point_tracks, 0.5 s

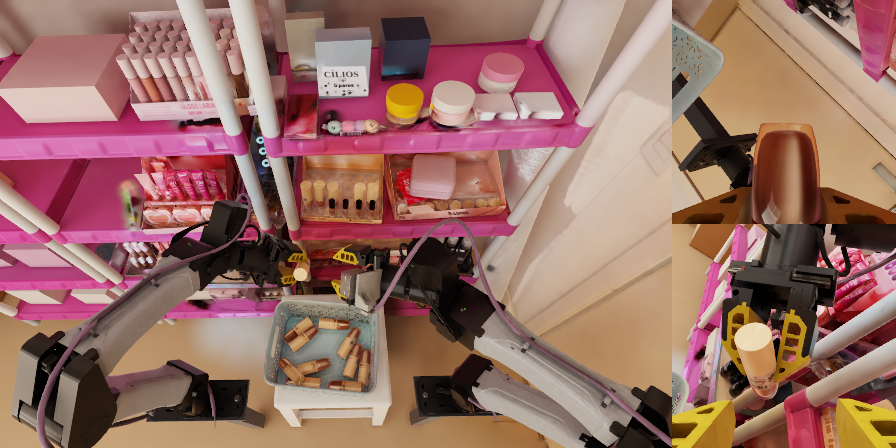R 6 87 663, -90 -13 41, 6 -98 -18, 45. L -76 89 746, 83 20 52, 34 -92 -19, 26. Camera 742, -2 -55 -84
0: (401.5, 282.5, 0.614)
1: (338.1, 286.5, 0.669)
2: (340.2, 253.4, 0.657)
10: (246.0, 257.5, 0.683)
11: (303.9, 256.0, 0.741)
12: (297.0, 275.6, 0.750)

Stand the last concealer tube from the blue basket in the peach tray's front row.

0: (400.4, 286.0, 0.620)
1: (338.5, 290.4, 0.677)
2: (339.8, 257.4, 0.665)
10: (243.5, 255.0, 0.666)
11: (303.5, 255.8, 0.719)
12: (298.9, 270.7, 0.725)
